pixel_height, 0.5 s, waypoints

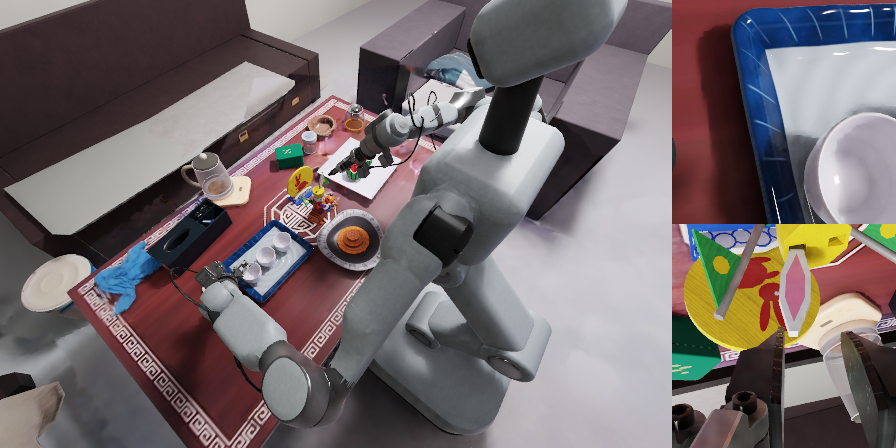R -14 787 765, -65 74 17, -51 -26 -82, 27. L -359 937 425, -22 78 58, 72 -27 64, 99. Camera 1035, 0 83 56, 100 0 0

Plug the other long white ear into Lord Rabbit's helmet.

R332172248500500500501 L204297067475520522501
